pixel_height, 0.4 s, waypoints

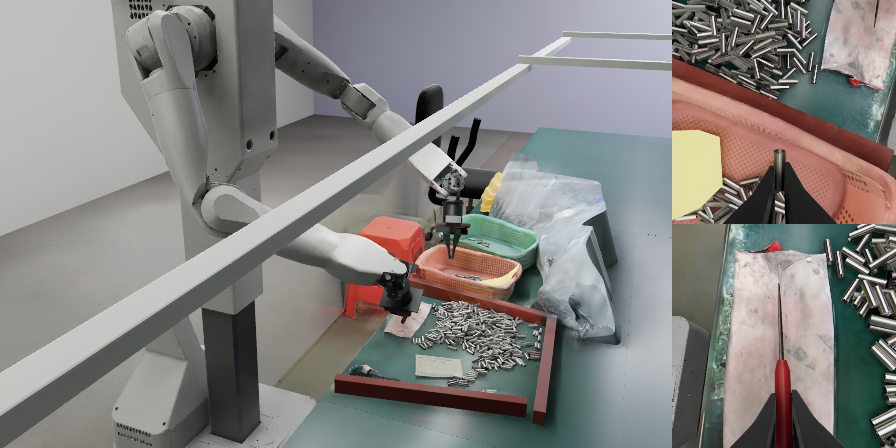R 187 831 1585, 23 79 57, 93 0 -37, 10. L 334 747 1783, -6 89 -44, -99 1 15, 6. Base. Camera 873, 0 34 94, 100 0 0

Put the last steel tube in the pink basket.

R407312035495499502490 L459258094512490500494 B500500500
